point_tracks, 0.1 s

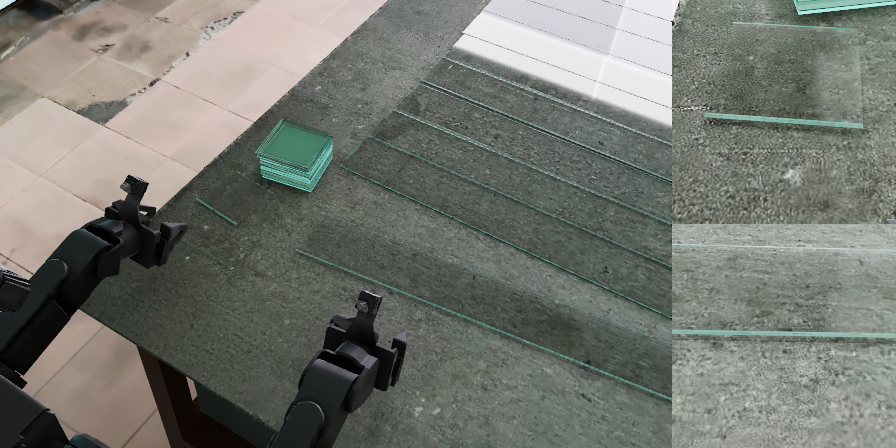R 66 155 1167, 43 -32 84, 89 32 -33, 64. L -277 -4 1309, 49 -29 82, 84 41 -35, 64. Camera 1055, 0 -67 -75
0: (347.3, 369.6, 1.066)
1: (355.7, 319.9, 1.181)
2: (408.2, 341.0, 1.153)
10: (113.3, 244.1, 1.211)
11: (186.1, 232.1, 1.294)
12: (146.7, 210.7, 1.324)

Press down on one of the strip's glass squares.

0: (339.9, 347.4, 1.093)
1: (347.5, 304.6, 1.209)
2: (392.0, 320.1, 1.188)
10: (125.4, 233.7, 1.229)
11: (193.2, 224.0, 1.317)
12: (160.2, 206.0, 1.343)
